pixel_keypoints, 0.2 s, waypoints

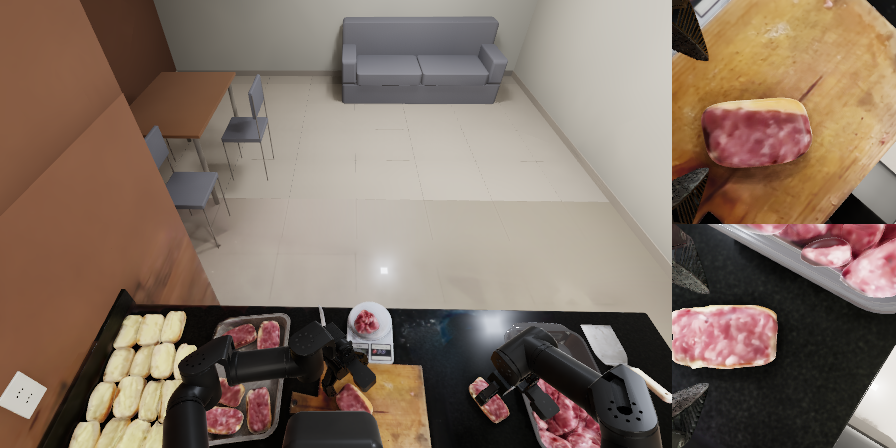R 474 525 1067, 1 70 71, -88 35 -32, 83. L 42 499 1080, 17 76 62, -77 50 -40, 95. Camera 1188, -1 -70 -71

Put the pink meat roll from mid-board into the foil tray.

R667734500667742501640770499 L510724477503777471531735477
